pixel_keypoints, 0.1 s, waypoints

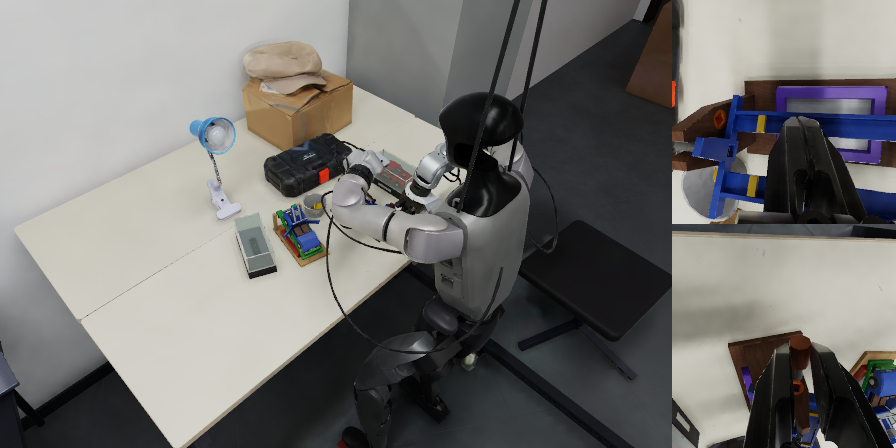R 165 -1 1258, -30 73 62, -64 32 -70, 12. L 68 -79 1341, 12 36 93, 71 62 -33, 0. Camera 961, 0 -71 -71

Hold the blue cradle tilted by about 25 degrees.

R584443501567497498563501505 L521426500528460500522453500
